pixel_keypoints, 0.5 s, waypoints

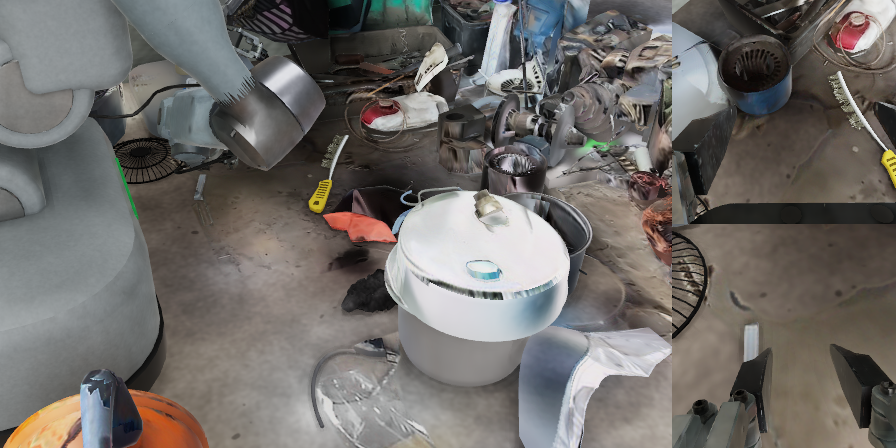R -218 -106 1551, 1 18 98, 100 0 -1, 39. L -157 -305 1498, 40 15 90, 84 33 -43, 86. Camera 904, 0 -80 -60

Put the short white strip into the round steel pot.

R354416513350439512379439513 L378212500438260499390238501
